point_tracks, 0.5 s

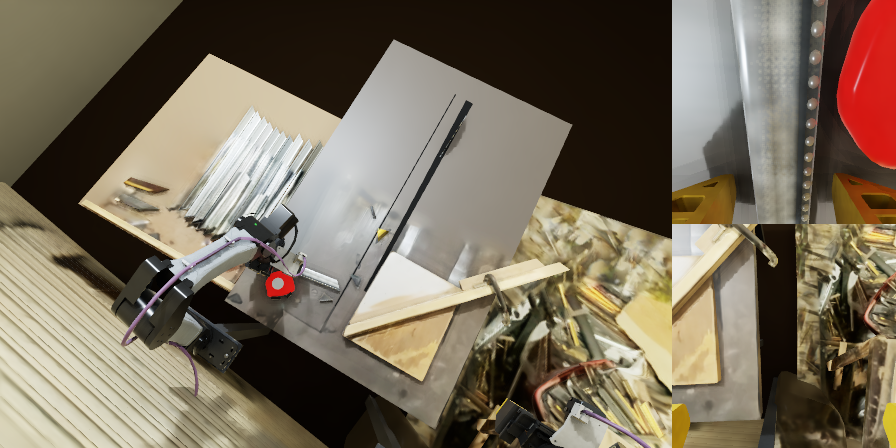R 352 348 650, 24 -13 96, 85 51 -14, 93. L -179 93 1012, -4 29 96, -36 89 -28, 44. Camera 1017, 0 -25 -97
0: (562.9, 479.3, 0.534)
1: (509.3, 406.0, 0.658)
2: (569.8, 443.9, 0.642)
10: (263.0, 248.7, 0.897)
11: (264.6, 269.6, 1.003)
12: (274.4, 247.9, 1.021)

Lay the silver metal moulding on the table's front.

10: (259.7, 247.8, 0.887)
11: (266.7, 259.9, 1.001)
12: (269.7, 253.0, 1.006)
